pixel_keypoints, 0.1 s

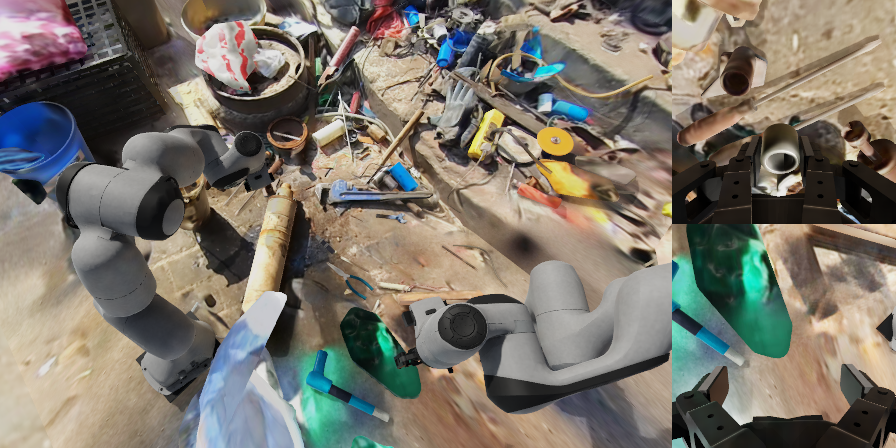R 199 298 907, 2 44 90, 96 -25 10, 85. L -285 -166 1359, -18 12 98, -89 41 -21, 28. Camera 1253, -1 -45 -89

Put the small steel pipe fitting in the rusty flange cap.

R599685500 L419400510417416512424413507
